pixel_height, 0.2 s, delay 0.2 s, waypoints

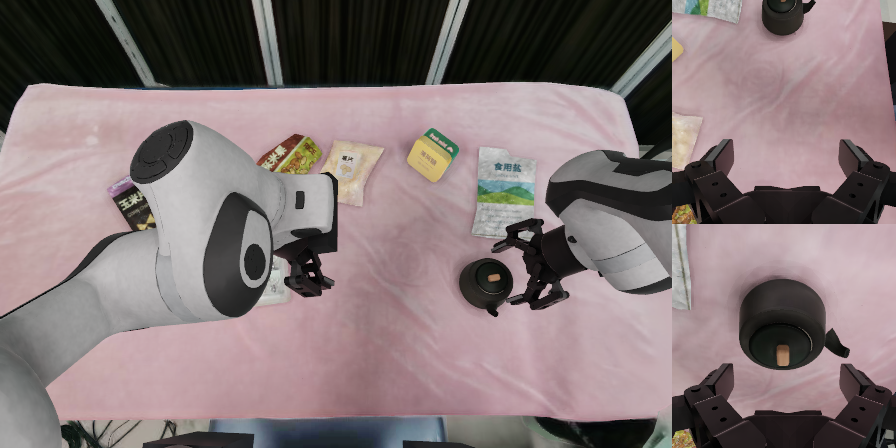R 303 765 209, -47 88 -7, 15 0 -99, 85. L -9 630 205, 43 90 1, -1 1 -100, 85. Camera 862, 1 93 37, 100 -1 0

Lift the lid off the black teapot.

R501275087500498503500 L368253205499501497500
